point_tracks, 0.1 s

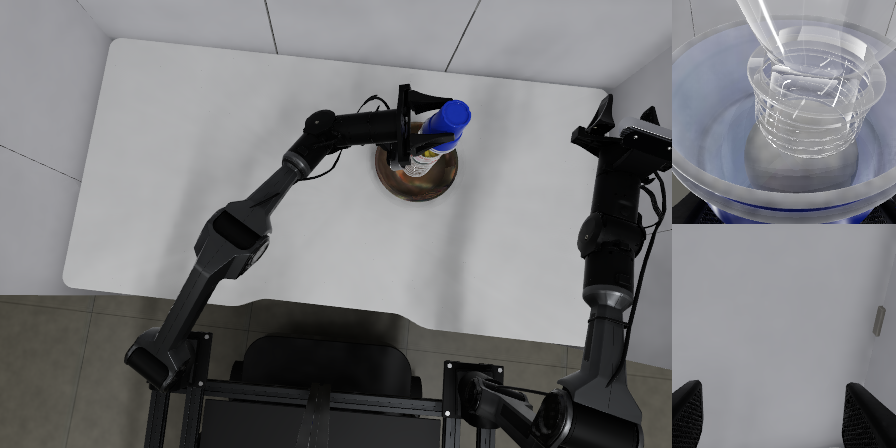R 448 -174 701, 32 -89 32, 95 32 -4, 58. L 187 -176 774, 94 -3 -33, 4 -97 22, 55. Camera 1017, 0 -16 -99
0: (618.7, 177.5, 0.662)
1: (603.1, 102.6, 0.702)
2: (652.5, 118.1, 0.699)
10: (377.4, 127.7, 0.814)
11: (446.1, 100.1, 0.783)
12: (446.6, 141.1, 0.766)

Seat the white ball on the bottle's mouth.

0: (618.8, 177.7, 0.662)
1: (602.4, 102.4, 0.702)
2: (653.1, 118.3, 0.699)
10: (373.4, 129.6, 0.826)
11: (441.2, 104.1, 0.797)
12: (441.3, 143.7, 0.781)
